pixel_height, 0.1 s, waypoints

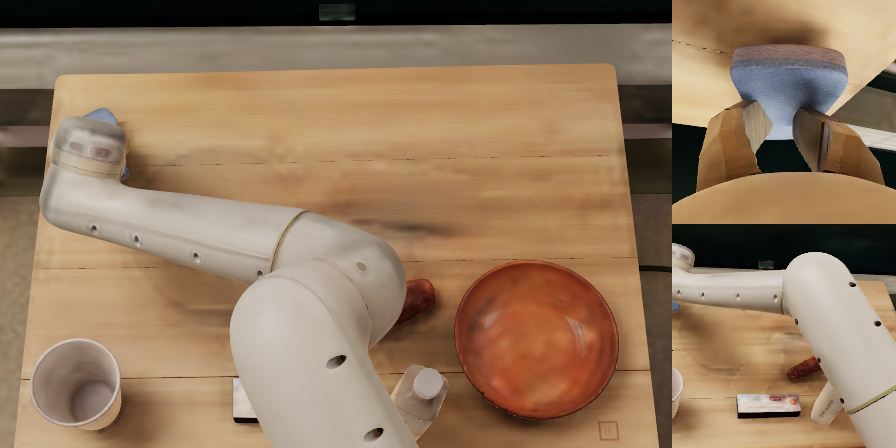R -328 1281 669, -18 81 56, -95 1 -33, 65. Camera 1326, 0 92 39, 100 0 0

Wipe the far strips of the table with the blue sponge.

R056154025500493502494
